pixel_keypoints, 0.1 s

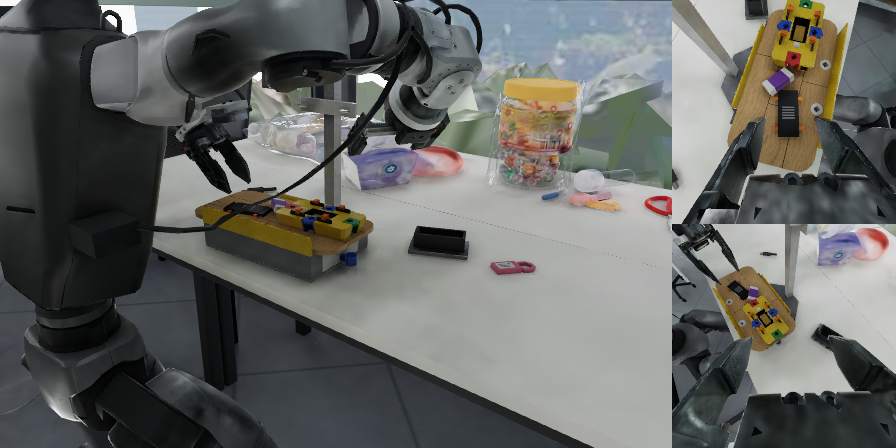R 61 -95 682, -27 36 89, 93 -14 34, 83. L -154 -65 839, 59 81 7, -36 34 -87, 54. Camera 359, 0 -92 -38

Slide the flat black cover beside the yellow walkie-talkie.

R588304500509392499586381501 L357358502395461510415443499
